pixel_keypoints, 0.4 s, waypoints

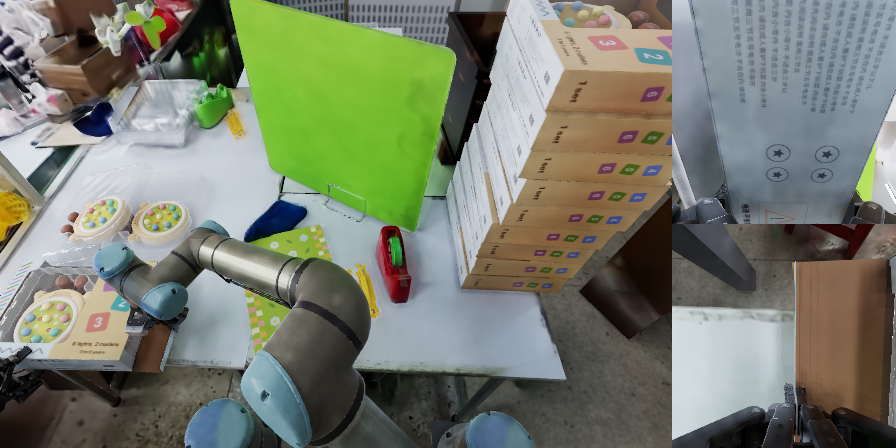R -423 266 1002, 6 63 77, -100 1 7, 3. L -719 319 928, 53 -67 52, -3 -63 -78, 77. Camera 997, -2 -63 -78

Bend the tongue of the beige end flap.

R320620501342652501336652501 L157763500198690517212702484
